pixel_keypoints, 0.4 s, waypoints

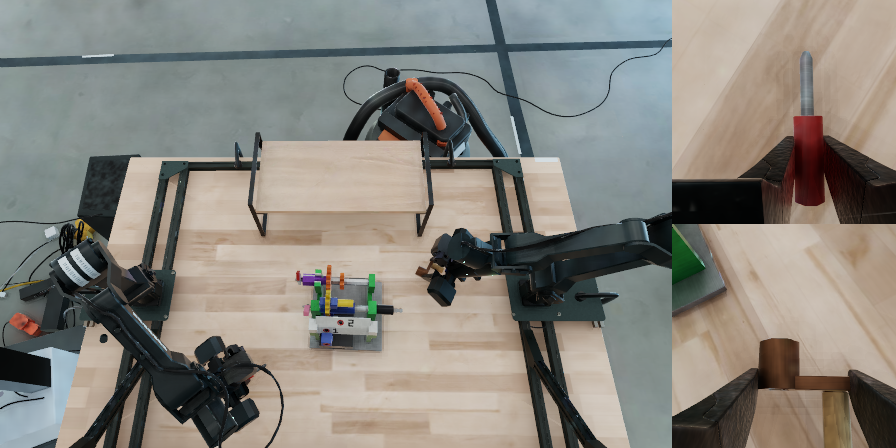R 226 108 1037, -56 17 81, 48 -73 48, 48. L -202 337 946, 33 21 92, 54 76 -36, 15. Camera 1042, -2 -43 -90

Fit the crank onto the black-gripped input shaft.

R631583469587600480594567468 L388738491426733489420723486
